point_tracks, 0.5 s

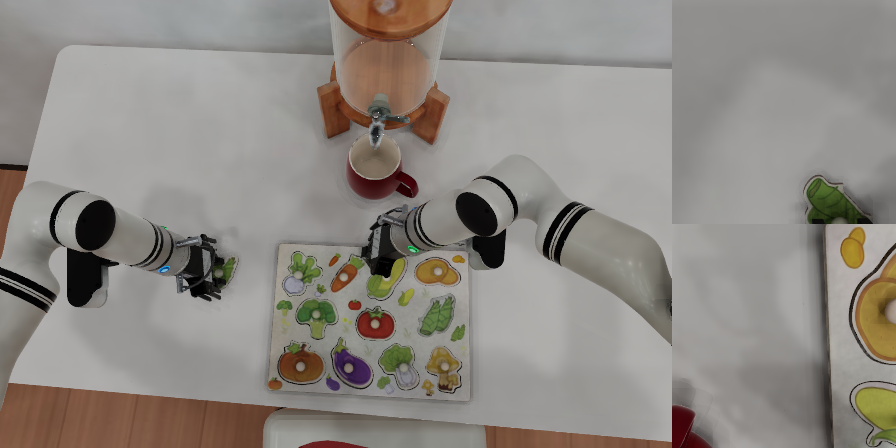R 51 44 840, -35 21 91, -14 95 -28, 0. L -186 74 835, 24 25 94, -14 -95 28, 27. Camera 836, -5 -28 -96
0: (404.2, 237.8, 0.730)
1: (369.5, 246.3, 0.843)
2: (368.0, 258.7, 0.837)
10: (175.8, 257.0, 0.723)
11: (215.0, 256.9, 0.842)
12: (217.3, 286.4, 0.829)

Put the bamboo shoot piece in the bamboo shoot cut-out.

10: (178.7, 258.1, 0.731)
11: (217.8, 266.0, 0.846)
12: (218.9, 278.4, 0.840)
